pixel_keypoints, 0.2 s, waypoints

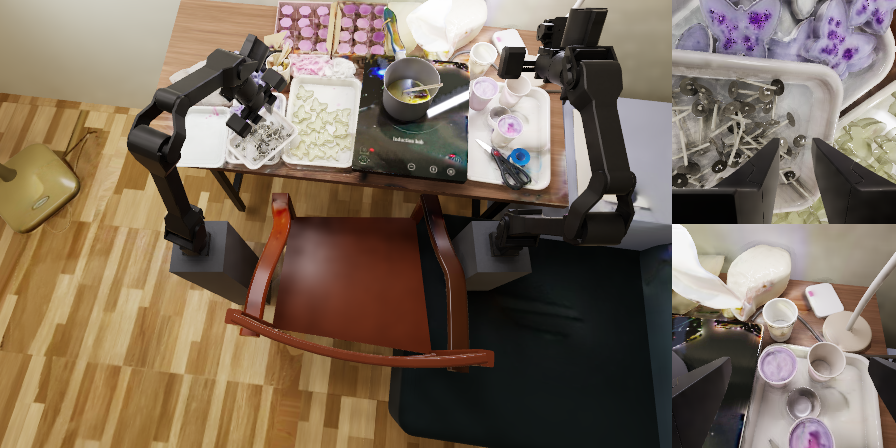R 435 -367 861, 2 -51 86, 100 1 -2, 86. L -189 -296 1060, 18 17 97, 61 -79 2, 20. Camera 993, -1 -32 -95

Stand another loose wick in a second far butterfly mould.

R720267500671253500719253500 L399320496424340496419365491
